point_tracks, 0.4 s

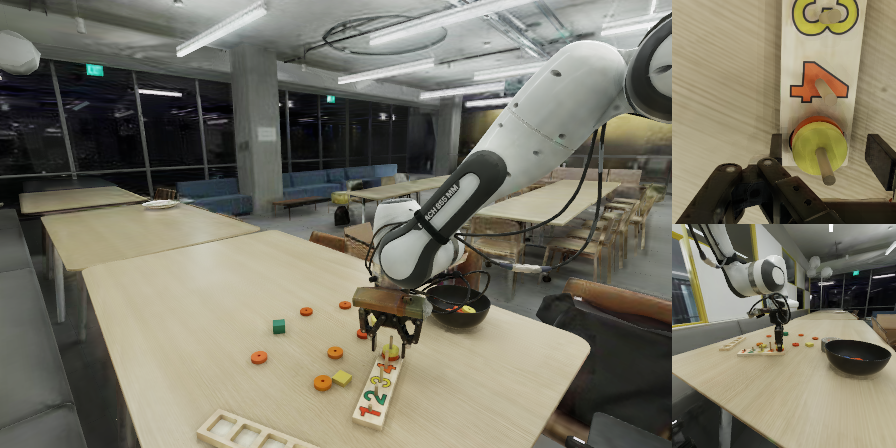R 120 287 740, -1 97 23, -93 -9 35, 60. Camera 482, -1 -97 -24
0: (391.0, 301.8, 0.712)
1: (406.6, 354.4, 0.726)
2: (371.5, 346.5, 0.754)

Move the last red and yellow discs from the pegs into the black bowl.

0: (392.8, 303.8, 0.706)
1: (408.5, 356.7, 0.720)
2: (373.4, 348.5, 0.749)
